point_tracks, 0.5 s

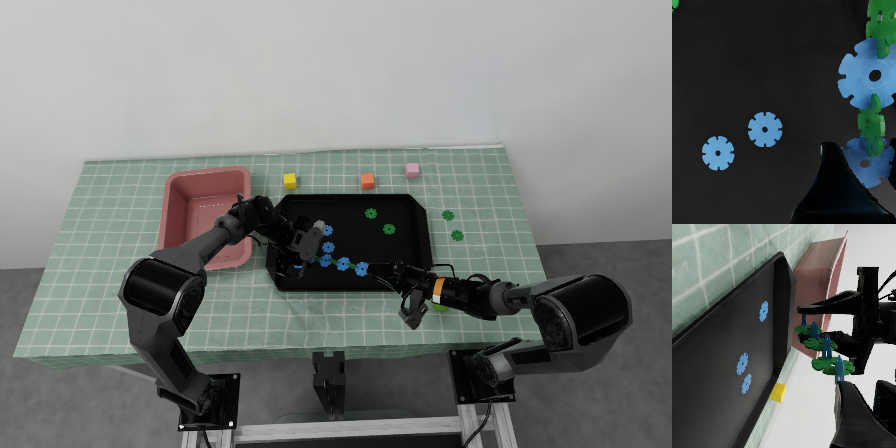R 85 104 840, -87 -18 46, -35 -44 -83, 16. L -65 79 930, 44 45 78, -34 88 -32, 31. Camera 932, -1 -49 -87
0: (429.3, 286.3, 0.785)
1: (377.3, 274.8, 0.855)
2: (373.0, 269.3, 0.825)
10: (281.8, 235.5, 0.837)
11: (305.3, 266.8, 0.921)
12: (312.9, 247.3, 0.938)

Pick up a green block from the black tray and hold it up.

0: (431.7, 251.3, 0.813)
1: (392.9, 239.8, 0.913)
2: (383.9, 230.2, 0.881)
10: (262.6, 231.9, 0.822)
11: (288.5, 258.8, 0.914)
12: (290.1, 242.9, 0.931)
